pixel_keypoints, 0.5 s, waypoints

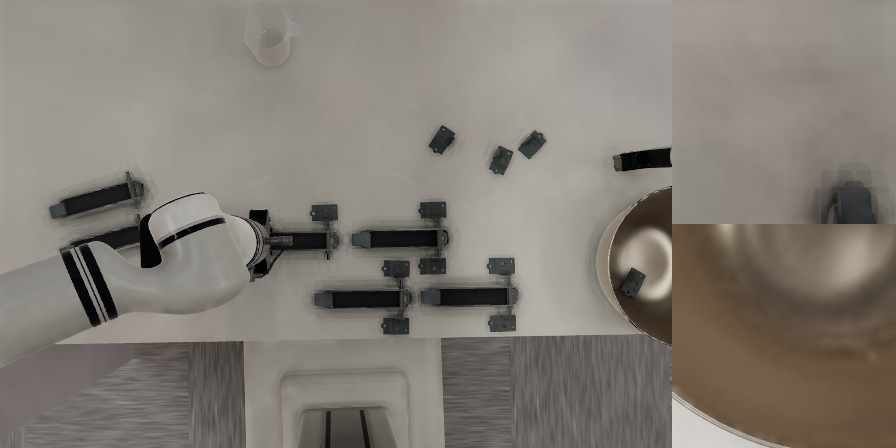R 445 -97 692, 11 -10 99, -98 15 13, 30. L -105 27 699, 3 3 100, -1 -100 3, 30. Camera 720, 0 -3 -100

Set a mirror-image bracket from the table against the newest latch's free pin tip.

R844409515809410514782417511 L414528500431517499431536501
